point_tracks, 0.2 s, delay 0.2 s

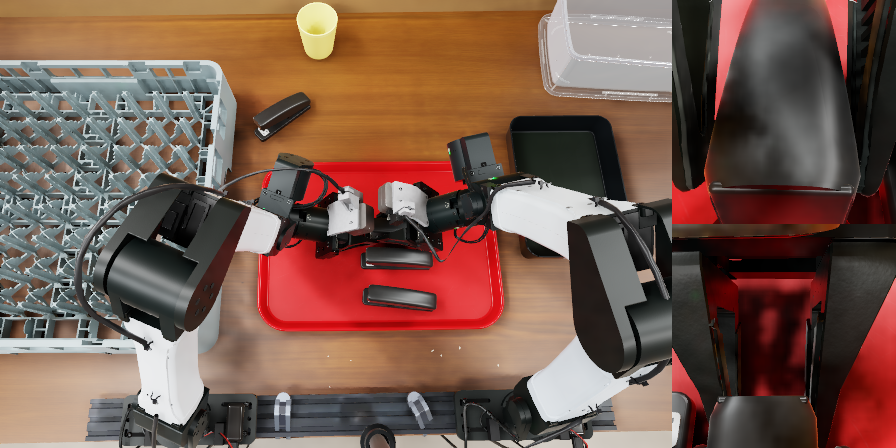R 82 6 777, -77 21 60, 2 -94 35, 39. L 59 16 803, 89 16 43, -1 94 -33, 29. Camera 785, 0 -31 -95
0: (450.0, 211.6, 0.704)
1: (384.9, 244.0, 0.766)
2: (384.3, 211.3, 0.787)
10: (306.5, 222.3, 0.752)
11: (369.9, 246.6, 0.795)
12: (369.4, 220.1, 0.811)

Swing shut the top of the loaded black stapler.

0: (448.9, 208.8, 0.705)
1: (383.3, 244.0, 0.765)
2: (382.8, 204.0, 0.788)
10: (305.2, 220.7, 0.753)
11: (367.5, 235.6, 0.805)
12: (367.1, 224.7, 0.811)
